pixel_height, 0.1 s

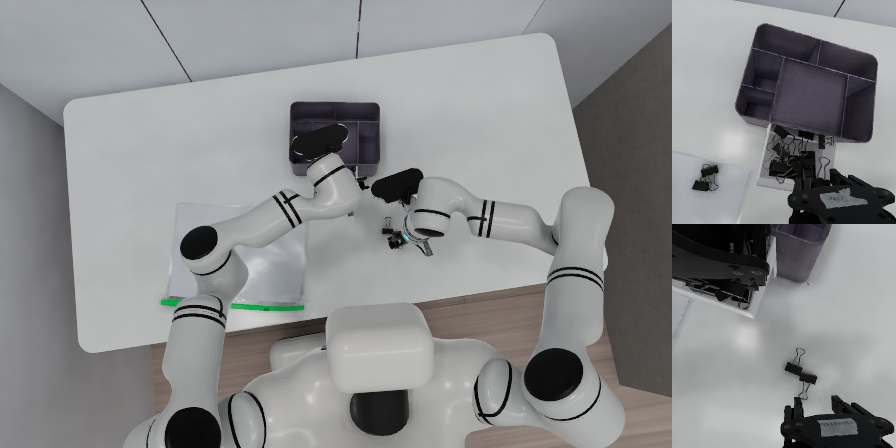R 153 1130 165, 1 100 0, 94 -1 35, 41. L 25 1079 265, 8 98 19, 96 -13 24, 28. Camera 1183, 0 98 17, 100 0 0

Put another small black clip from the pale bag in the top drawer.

R407240054500500500501 L345190110500500500513
